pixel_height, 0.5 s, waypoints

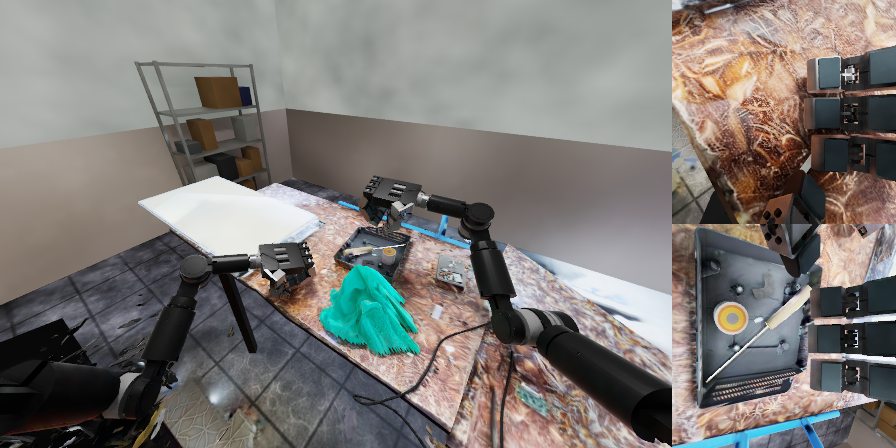R 134 429 631, 2 99 14, 40 12 -91, 18, tips -113 -70 126, -94 -93 123, -71 -111 123, -47 -128 115. L -140 601 506, -23 97 0, 46 11 88, 12, tips -107 76 121, -91 89 115, -66 106 119, -44 125 113. Base. Camera 600, 0 55 83, 100 0 0

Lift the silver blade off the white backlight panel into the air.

R376226172501500500499t500500500i500500500m500500500r500500500 L291296000499513500499t500500500i501500501m501499499r500500500 B500500500
